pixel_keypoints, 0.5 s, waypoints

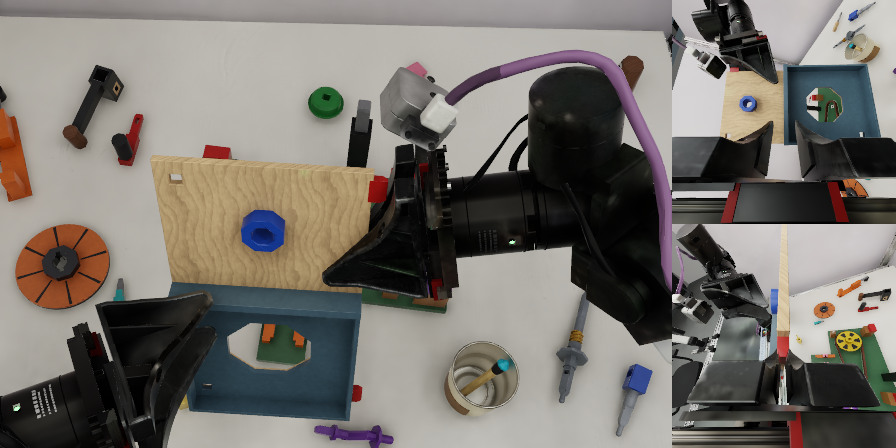R 1 31 529, -98 11 16, 4 -69 73, 6. L -101 77 515, 89 -29 35, -3 73 69, 36. Camera 863, 4 -44 -90

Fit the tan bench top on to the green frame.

R660537501501575505502547497 L238727525400671521396607529
